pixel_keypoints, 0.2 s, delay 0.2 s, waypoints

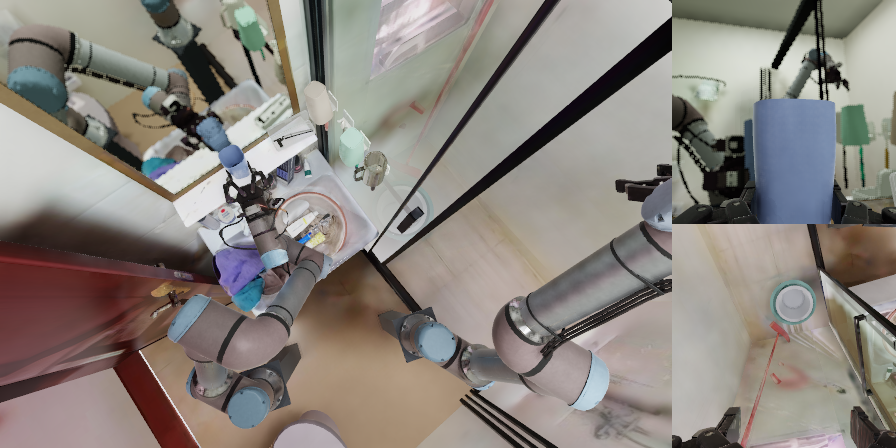R 582 -91 651, -16 -24 96, -94 32 -8, 87. L -297 -173 1024, -38 -92 4, 92 -37 13, 59. Camera 1459, 0 -21 -98

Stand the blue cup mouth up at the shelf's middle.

R866442500824417500773444500 L418471508409414506397420510
